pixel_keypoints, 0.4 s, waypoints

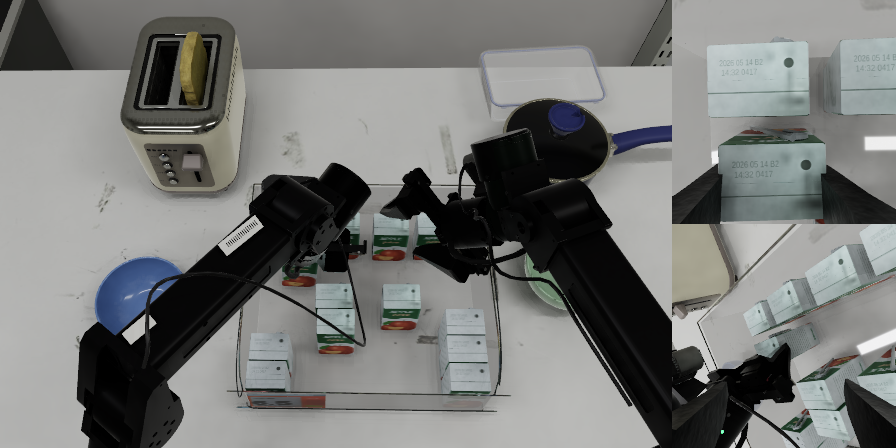R 87 10 816, -63 9 77, 60 68 42, 73. L -52 45 913, -8 18 98, 100 6 7, 50. Camera 898, -1 -50 -87

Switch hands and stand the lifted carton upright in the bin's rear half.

R628553480534539494589598491 L468526507493548506438545506
